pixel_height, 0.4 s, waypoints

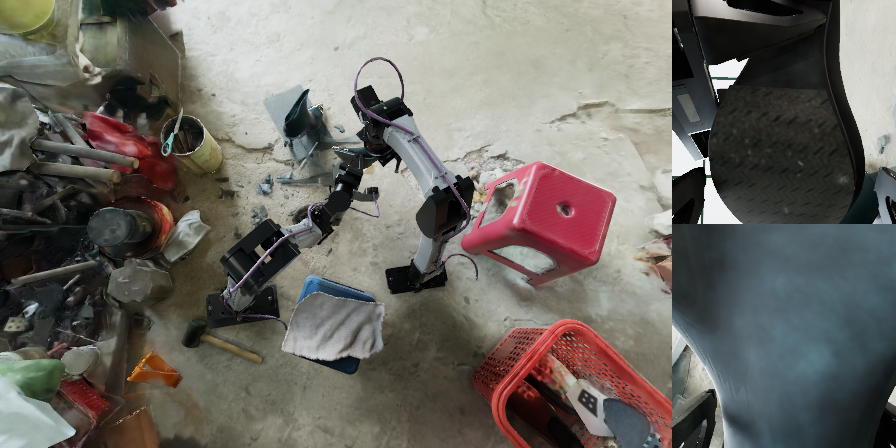R 191 797 401, 23 95 20, 62 2 -78, 72. L 119 786 338, 41 11 91, 1 99 -13, 88. Camera 1000, 7 98 20, 100 -7 0

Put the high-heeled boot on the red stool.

R379148202500501500460 L352172219500500500501
